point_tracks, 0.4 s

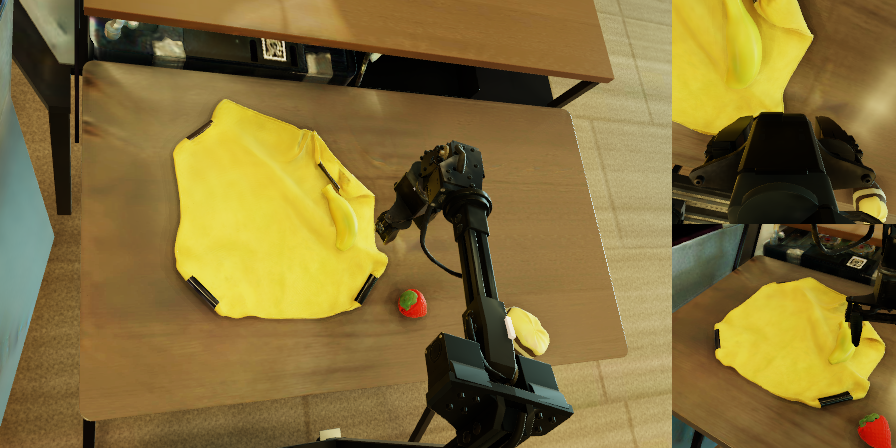R 84 1 768, -31 45 84, 81 -33 48, 51. Camera 721, 39 -29 -88
0: (443.8, 177.8, 0.668)
1: (379.7, 234.4, 0.752)
2: (421.0, 216.2, 0.785)

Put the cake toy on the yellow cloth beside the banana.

0: (510.1, 210.3, 0.697)
1: (464.2, 283.3, 0.771)
2: (498.3, 257.2, 0.805)
